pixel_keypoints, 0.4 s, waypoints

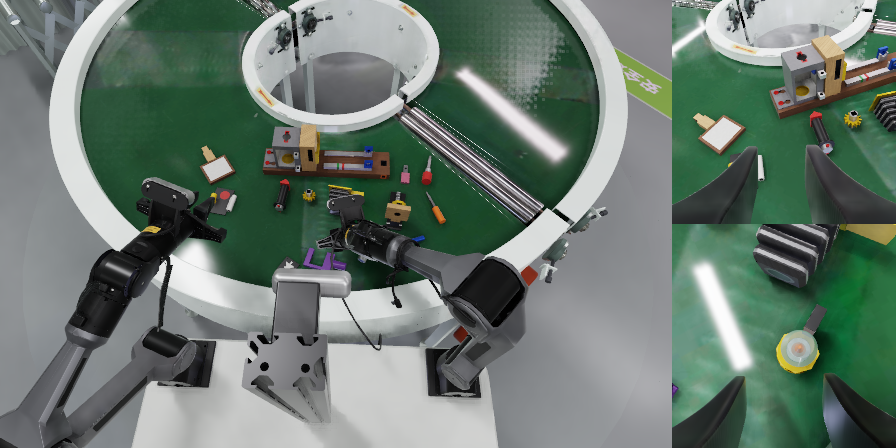R 26 26 970, -16 -1 99, 96 -22 15, 45. L -254 -44 763, 25 -53 81, 93 36 -6, 28. Camera 921, 1 -47 -88

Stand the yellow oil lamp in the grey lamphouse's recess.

R523516499503516501525508498 L328511502380459490354449497
